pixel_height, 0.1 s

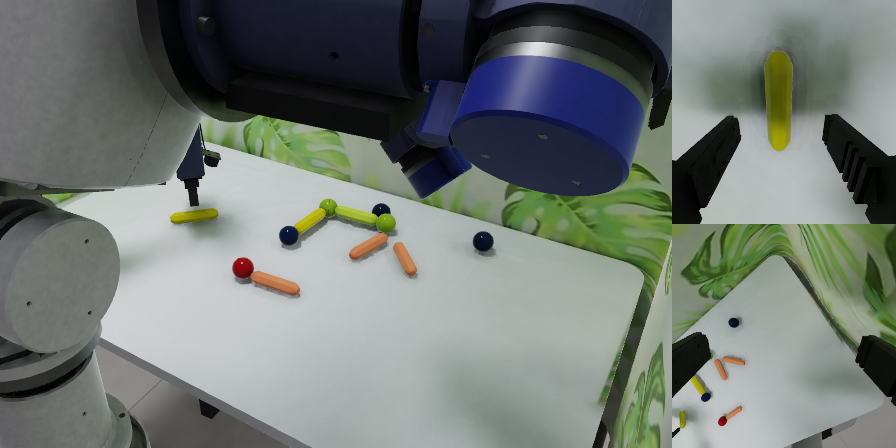R 344 268 729, 16 96 24, 35 18 -92, 82. L -263 561 1045, 0 100 0, 27 0 -96, 47. Camera 622, 0 52 86, 100 0 0

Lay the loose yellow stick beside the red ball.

R631098354500500500500 L193192061500501500501
